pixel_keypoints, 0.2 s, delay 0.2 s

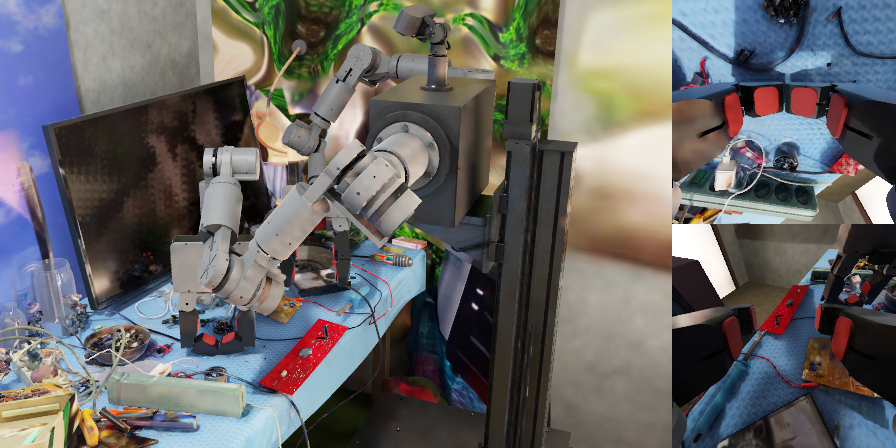R -50 126 1874, 0 74 -67, -100 0 0, 106. L -257 299 1754, 0 94 34, 100 0 1, 0. Camera 866, 0 -94 -34

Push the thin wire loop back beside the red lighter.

R480522500 L379631497386704497377704497
